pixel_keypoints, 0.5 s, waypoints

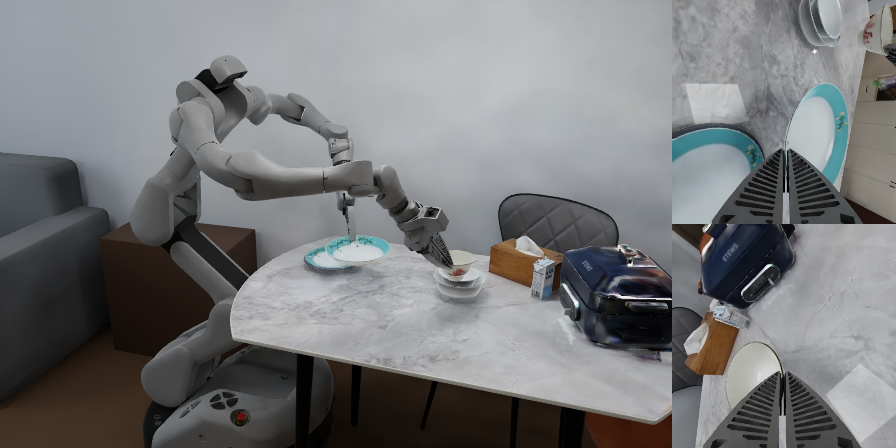R 305 111 1696, 59 65 47, -41 75 -52, 4. L 55 44 2023, 10 92 -38, 6 -39 -92, 4. Camera 851, 0 -94 -34

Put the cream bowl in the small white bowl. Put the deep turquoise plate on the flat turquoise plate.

R599510547618546549617553551 L497468551500515555499517550
